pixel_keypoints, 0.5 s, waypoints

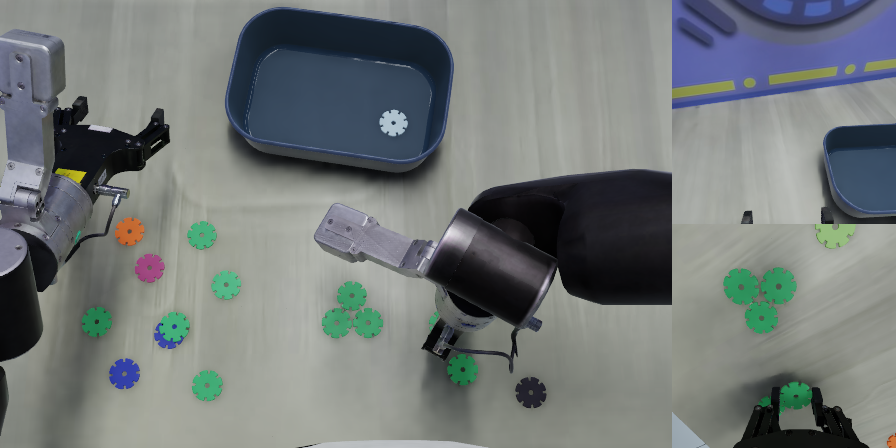R 116 104 820, 1 27 96, 50 -83 23, 32. L -212 -103 762, 14 -62 78, 99 16 -4, 69. Camera 858, -1 -28 -96

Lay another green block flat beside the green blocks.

R552648499534701500555647498
